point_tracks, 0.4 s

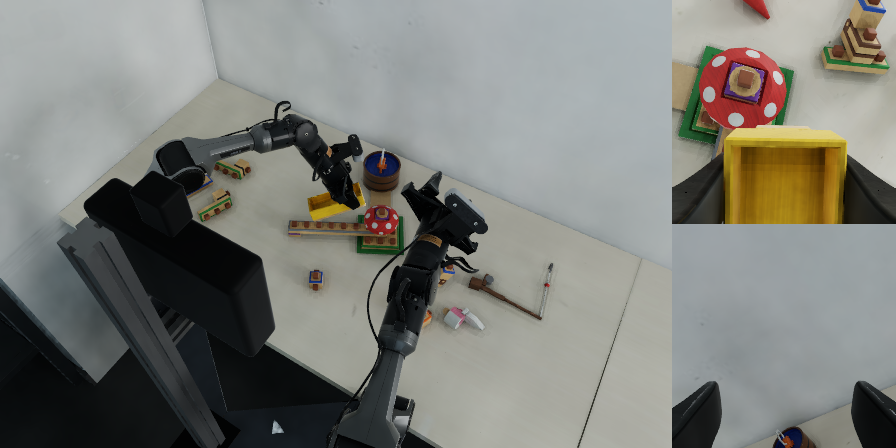R 202 -55 972, 38 -68 63, 73 64 25, 69. L 37 -66 1289, 52 59 62, 13 67 -73, 52. Camera 1176, -1 -61 -79
0: (432.4, 240.1, 0.897)
1: (433.6, 175.9, 0.961)
2: (467.9, 209.1, 0.983)
10: (324.5, 161.7, 1.214)
11: (354.3, 205.5, 1.262)
12: (349.7, 186.1, 1.315)

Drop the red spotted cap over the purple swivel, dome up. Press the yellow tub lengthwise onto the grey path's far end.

0: (434.5, 239.5, 0.890)
1: (431.8, 185.0, 0.977)
2: (470.3, 217.3, 0.983)
10: (317.6, 172.1, 1.262)
11: (335.0, 210.1, 1.339)
12: (334.7, 200.7, 1.359)
